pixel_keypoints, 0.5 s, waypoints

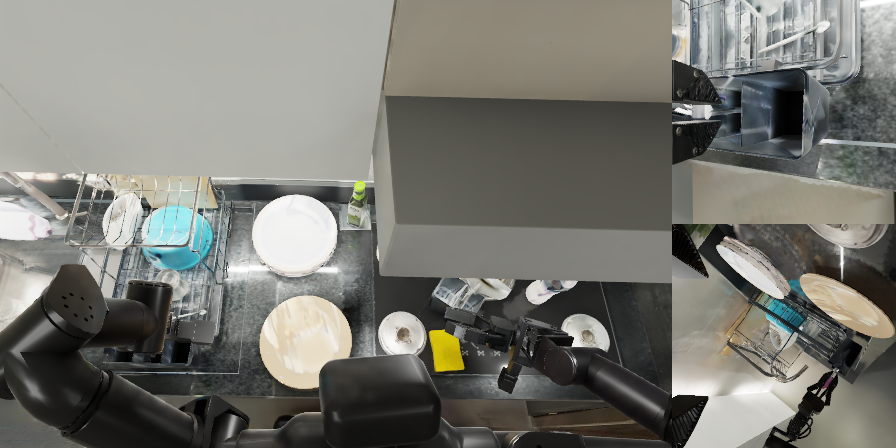R 251 223 1076, -95 -25 19, -23 12 -97, 98. L -447 293 1090, -35 41 84, -1 90 -44, 15. Camera 1279, 1 -43 -90

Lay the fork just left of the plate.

R655661500604629497604650503 L318675563317696559318680556
